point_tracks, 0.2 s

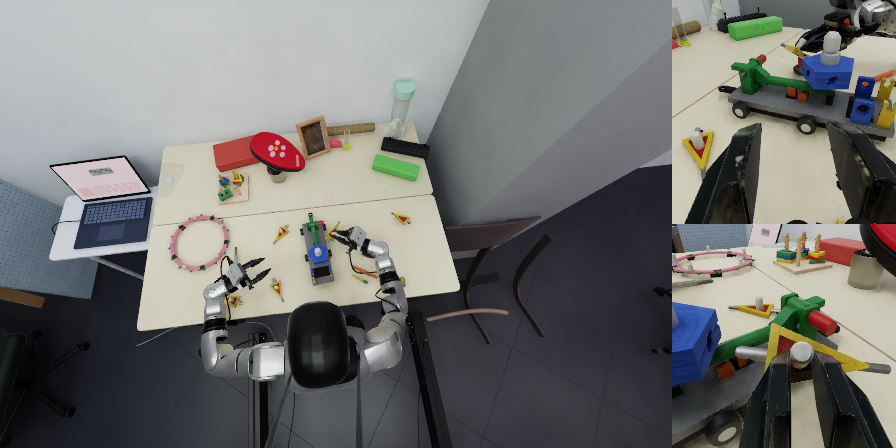R 0 37 967, -91 -31 27, 39 -87 31, 12. L -234 135 891, 82 -47 33, 57 76 -32, 37. Camera 994, -2 -38 -93
0: (367.6, 245.7, 0.934)
1: (334.2, 238.4, 0.962)
2: (337.7, 230.5, 0.972)
10: (230.4, 285.1, 0.852)
11: (269.2, 272.2, 0.882)
12: (260.7, 258.1, 0.901)

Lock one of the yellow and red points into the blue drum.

0: (366.4, 243.9, 0.934)
1: (333.1, 236.4, 0.960)
2: (335.0, 231.3, 0.966)
10: (230.4, 285.0, 0.852)
11: (269.2, 272.2, 0.882)
12: (260.7, 258.1, 0.901)
